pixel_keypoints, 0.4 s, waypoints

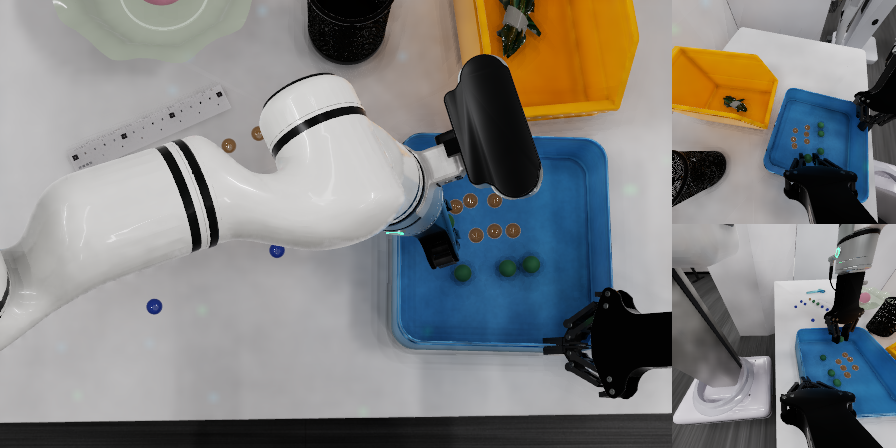R 192 107 801, -69 14 71, 2 -98 21, 3. L 95 -2 811, 31 12 94, 26 94 -20, 15. Camera 850, 3 -22 -98

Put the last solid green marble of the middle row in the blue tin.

R848672500719698501718667499 L580497566619536556614505552
